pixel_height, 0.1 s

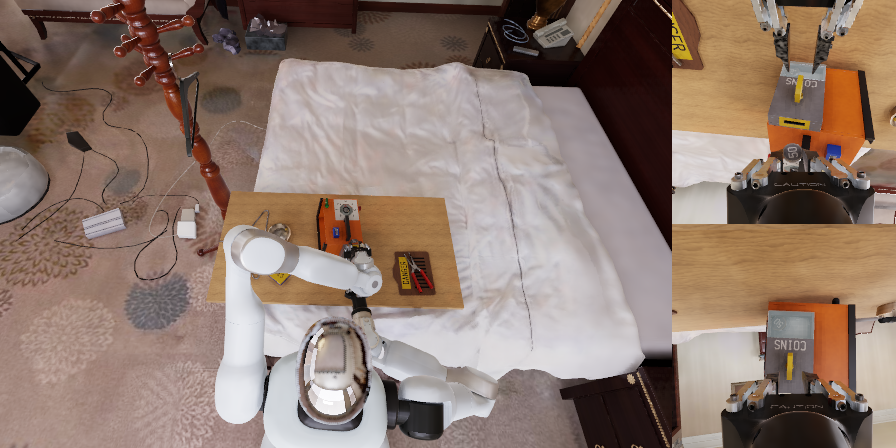R 92 1179 554, -11 15 98, -99 -9 -9, 29. L 92 1096 619, -3 65 76, -99 5 -9, 25. Camera 1411, 2 84 54, 100 -2 0

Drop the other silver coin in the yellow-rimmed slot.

R354269232500500500501 L355245301499501500475
